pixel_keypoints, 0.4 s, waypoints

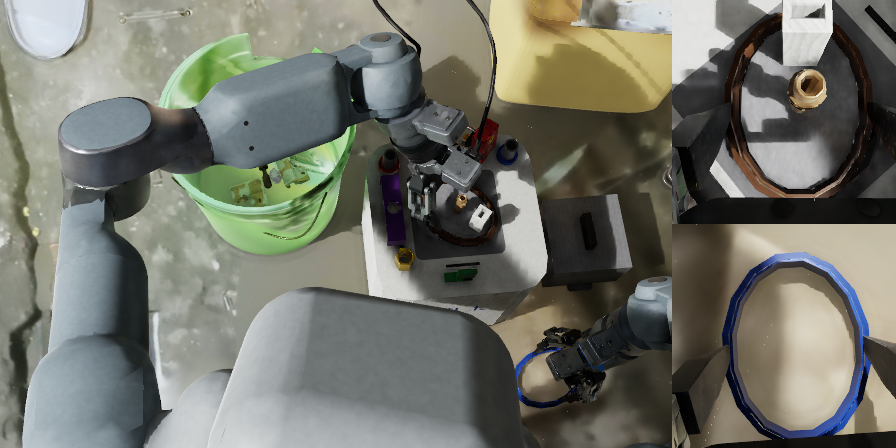R 361 260 1433, -34 45 82, -43 -85 29, 85. L 180 -25 1265, 41 54 73, -57 78 -26, 86. Camera 1450, 0 -32 -95

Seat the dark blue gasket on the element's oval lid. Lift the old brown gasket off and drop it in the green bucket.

R758687480726750486706697478 L593401491607499496630449488
